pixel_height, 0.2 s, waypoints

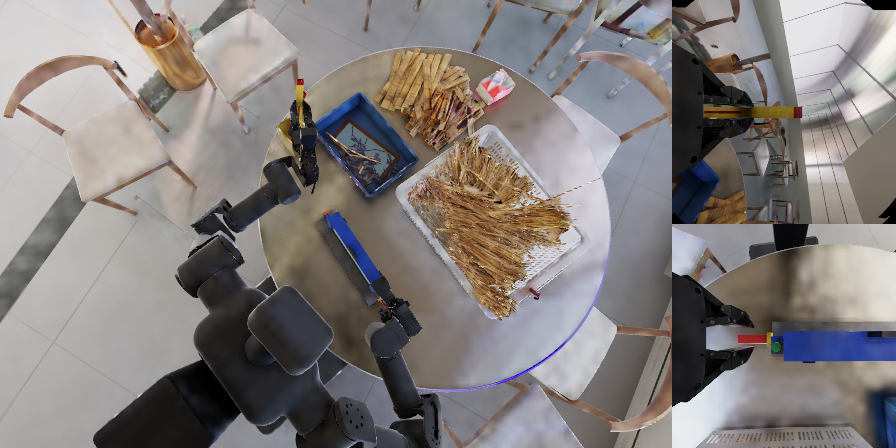R 182 1334 -14, -6 99 9, 84 0 54, 37. L -121 1139 633, -15 8 99, 98 14 14, 21. Camera 1450, 0 98 20, 100 0 0

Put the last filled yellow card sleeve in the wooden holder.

R390308116500500500501 L299106305500500500479
